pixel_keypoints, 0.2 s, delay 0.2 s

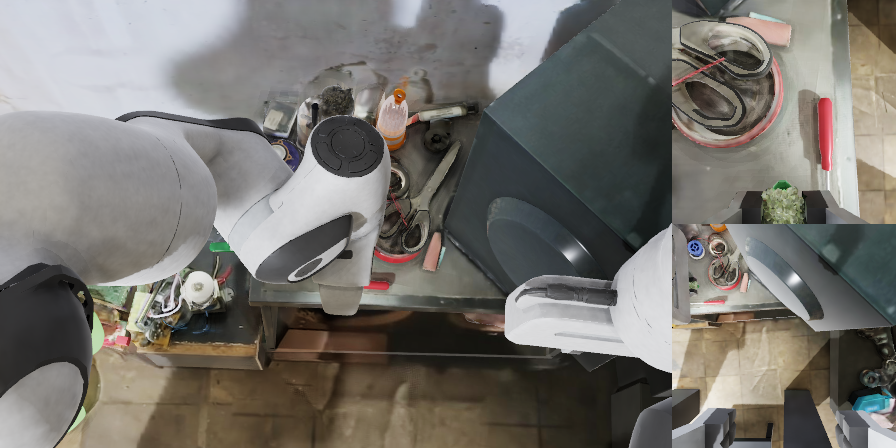R 229 99 613, 0 37 93, 99 11 -4, 56. L 11 30 962, 0 36 93, -6 93 -36, 20. Camera 959, 0 -36 -93

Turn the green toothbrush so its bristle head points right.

R841622500730673500829690500 L511471518509540518510509514
